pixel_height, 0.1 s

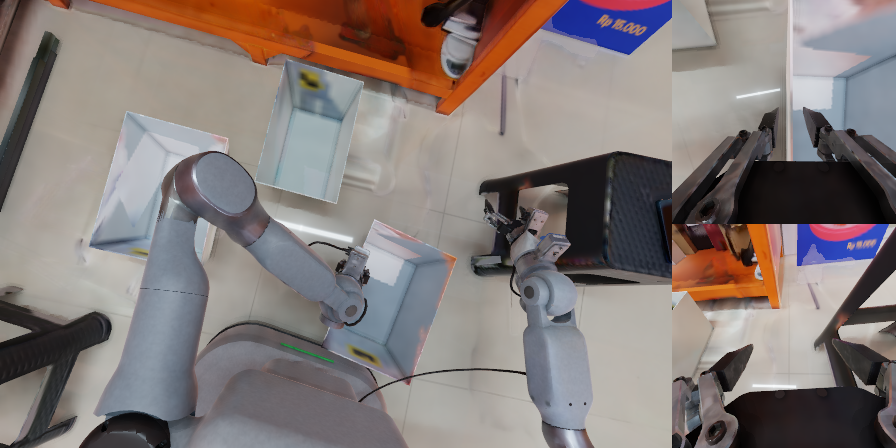R 544 841 150, 11 65 76, 99 3 -17, 101. L 158 974 -17, 26 94 23, 91 -16 -39, 32. Camera 1174, 10 99 10, 100 -10 0

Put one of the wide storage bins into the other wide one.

R503203333500500500500 L356264175500499500490
